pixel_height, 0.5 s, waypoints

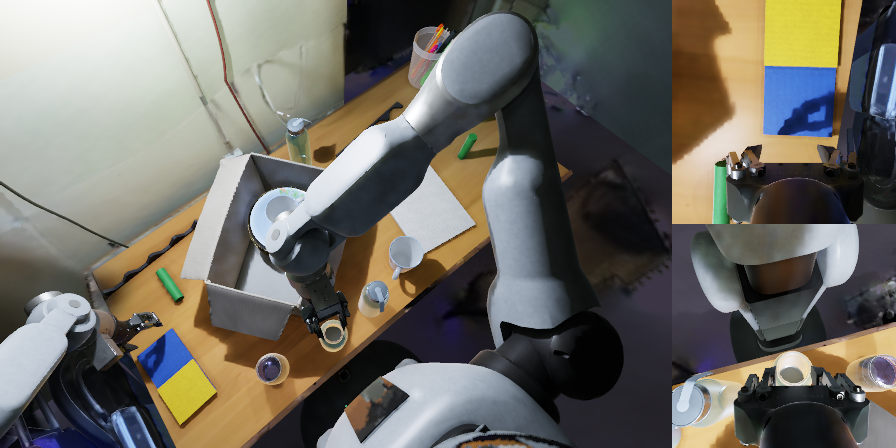R -6 789 77, 17 91 -38, -91 0 -41, 43. L -470 917 82, 4 100 3, -71 4 -70, 74. Camera 963, 0 92 39, 100 0 0

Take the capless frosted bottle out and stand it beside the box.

R333333174500500500457 L149336040498505503499
